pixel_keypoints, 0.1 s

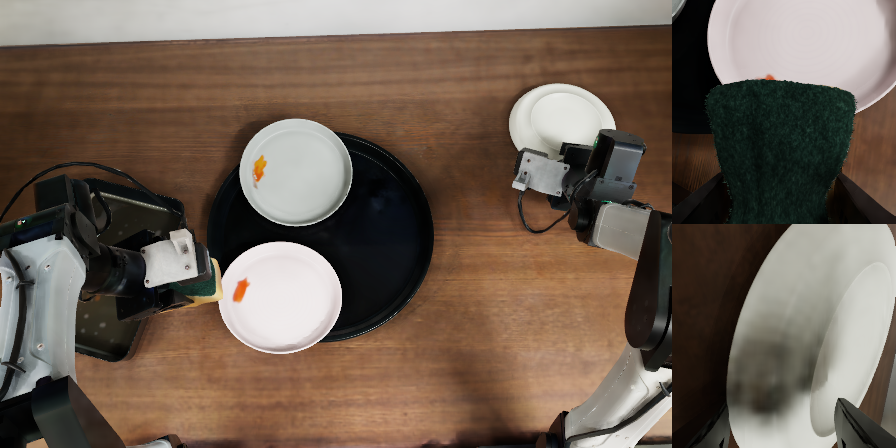R 383 -102 982, 12 -42 90, 10 -90 -43, 51. L -211 83 810, 48 21 85, 23 90 -36, 49. Camera 905, 0 -37 -93

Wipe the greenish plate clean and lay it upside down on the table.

R752447479725435483737370477 L277571500351624501344557499
